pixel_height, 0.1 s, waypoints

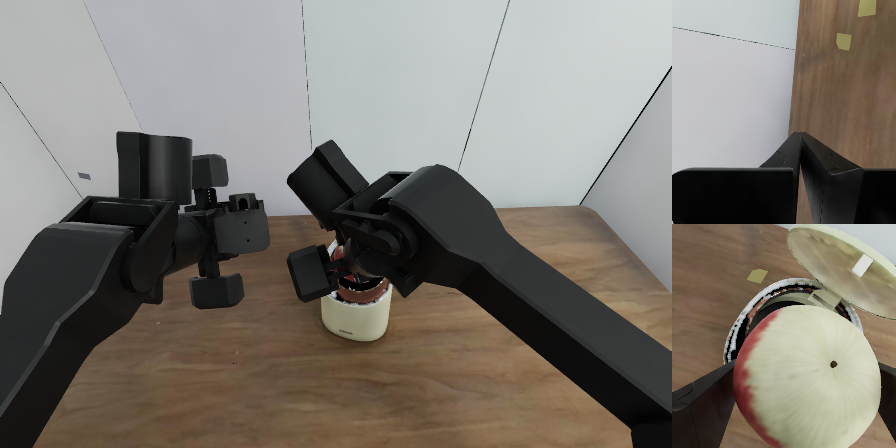R 31 367 307, -5 81 59, 95 -15 28, 70. L -156 334 342, 8 61 79, 10 78 -62, 0. Camera 574, -1 69 72, 100 1 0

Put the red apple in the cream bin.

R358258208500501501494 L231227240500499500500
